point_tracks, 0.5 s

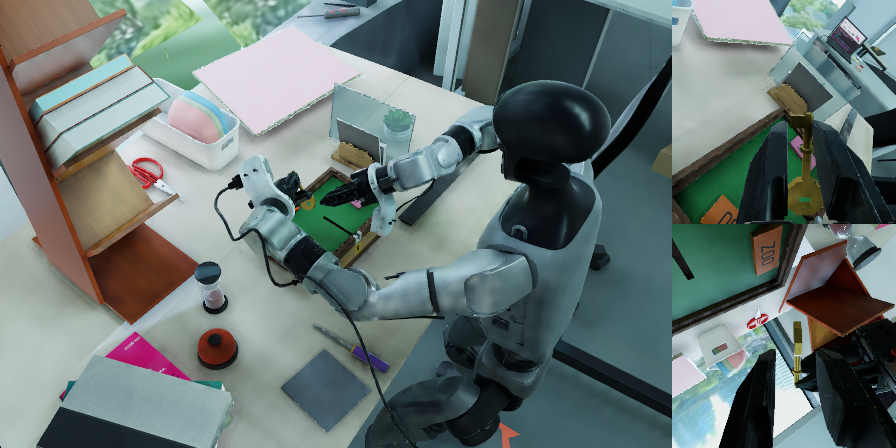R -13 -45 1145, -85 28 44, -37 27 -89, 26. L -80 -83 1146, 20 -55 81, 83 -34 -44, 14. Camera 1012, 0 -65 -76
0: (389.4, 177.6, 1.092)
1: (333.8, 195.5, 1.165)
2: (323.8, 201.5, 1.124)
10: (271.8, 213.5, 1.048)
11: (298.5, 173.2, 1.138)
12: (283.0, 180.5, 1.153)

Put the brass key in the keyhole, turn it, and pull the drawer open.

0: (388.9, 175.8, 1.088)
1: (332.5, 193.0, 1.161)
2: (322.5, 199.0, 1.119)
10: (271.7, 213.6, 1.048)
11: (295.1, 174.8, 1.141)
12: (286.1, 179.0, 1.150)
